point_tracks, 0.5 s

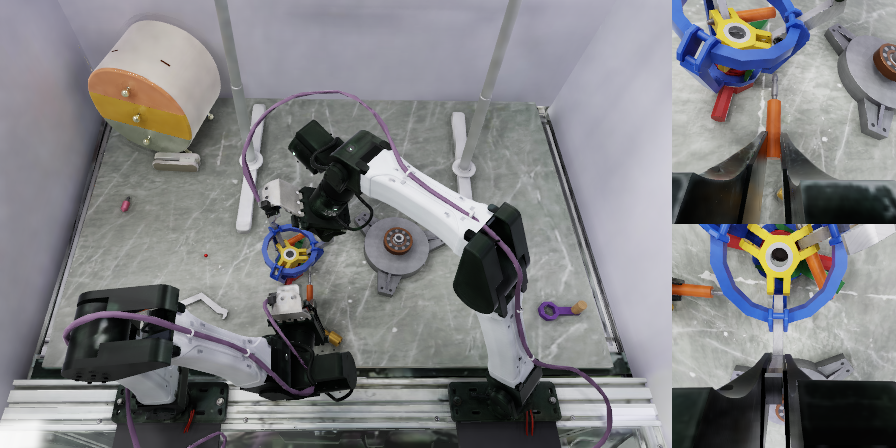R -25 18 931, -41 50 76, -12 -86 50, 9. L -53 152 931, 4 -71 70, 97 -15 -20, 11. Camera 954, 4 -51 -86
0: (350.1, 199.5, 0.839)
1: (323.9, 240.3, 0.923)
2: (322.2, 227.2, 0.938)
10: (302.5, 361.2, 0.846)
11: (316.0, 303.0, 0.927)
12: (300.1, 304.9, 0.934)

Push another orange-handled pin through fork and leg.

0: (348.7, 200.3, 0.843)
1: (322.5, 239.0, 0.929)
2: (321.3, 230.0, 0.939)
10: (302.5, 361.2, 0.846)
11: (313.1, 303.3, 0.929)
12: (303.0, 304.5, 0.933)
